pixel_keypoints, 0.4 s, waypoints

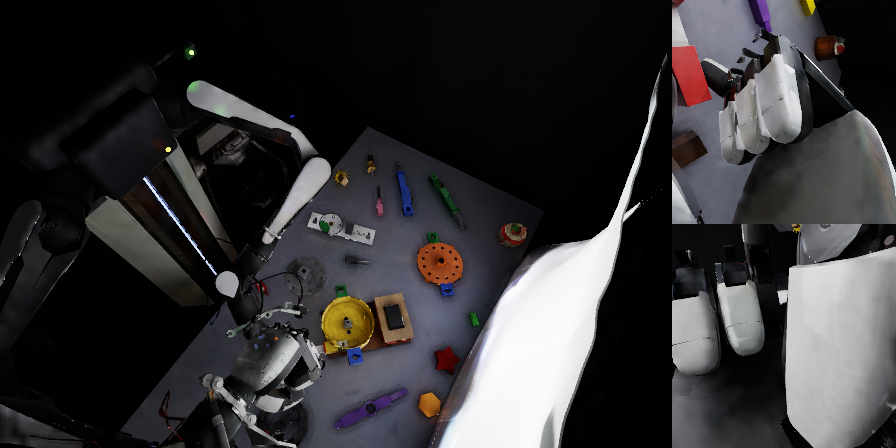R -51 248 619, 46 42 79, -40 89 -24, 42, tips 9 103 79, 8 36 85, 20 75 15, 38 74 5, 55 71 -2. L -72 296 855, 47 36 81, 20 85 -50, 16, tips 24 -91 73, 22 -47 75, 18 -72 14, 37 -71 3, 52 -70 -7. Camera 951, 0 -49 -87

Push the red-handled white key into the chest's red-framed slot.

R426708500478691501461752499t500499500i500501500 L438684504470697508469683498t500500500i500500500
